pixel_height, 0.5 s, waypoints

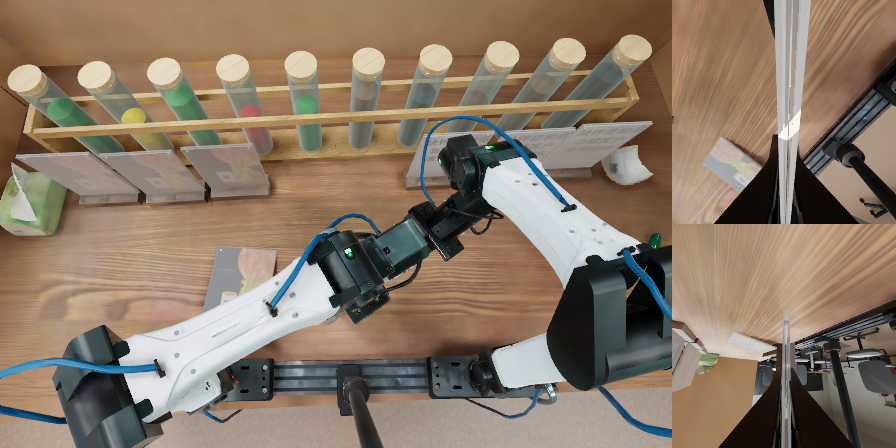R 121 649 150, -58 74 -35, 55 3 -84, 6. L 33 632 91, 9 99 8, 56 2 -83, 6. Camera 786, 0 95 31, 100 0 0

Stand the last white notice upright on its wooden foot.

R428214212549489444494 L380260163549487447494
